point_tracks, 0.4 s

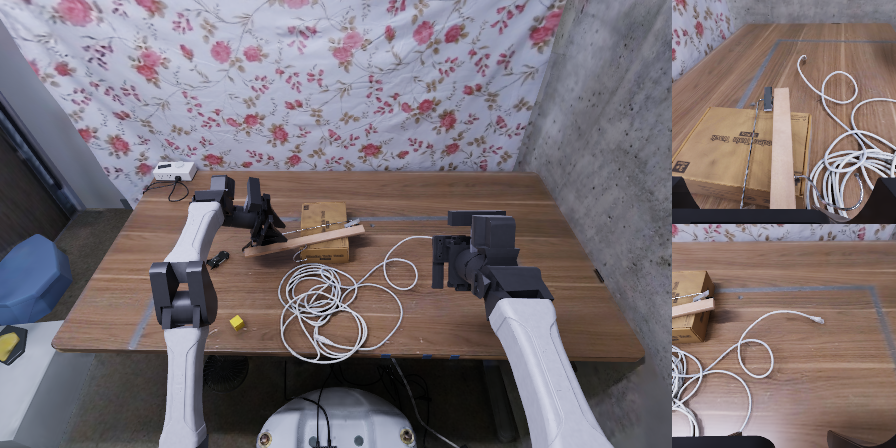R 245 109 726, 2 -9 100, 100 -1 -2, 73. L -149 25 974, 90 12 42, 20 74 -64, 47. Camera 837, -2 -70 -71
0: (476.6, 293.4, 0.606)
1: (432.1, 277.1, 0.727)
2: (477.6, 277.0, 0.725)
10: (237.9, 228.4, 0.923)
11: (283.4, 242.6, 0.953)
12: (280.8, 224.1, 0.996)

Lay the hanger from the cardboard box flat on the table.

0: (476.6, 293.5, 0.606)
1: (432.1, 277.1, 0.727)
2: (477.6, 277.1, 0.725)
10: (246.1, 234.9, 0.953)
11: (289.8, 249.0, 0.982)
12: (286.7, 231.4, 1.028)
